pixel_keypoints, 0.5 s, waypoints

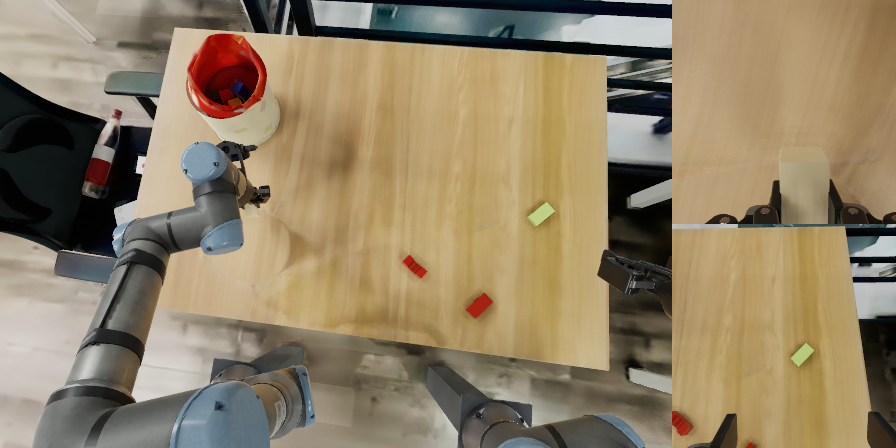R 437 50 584, 11 -29 95, 99 11 -8, 87. L -213 -49 1004, 7 19 98, 99 -16 -4, 31. Camera 1027, -7 -19 -98

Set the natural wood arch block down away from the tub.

R856609500758545500839558500 L473393512483419511476419511
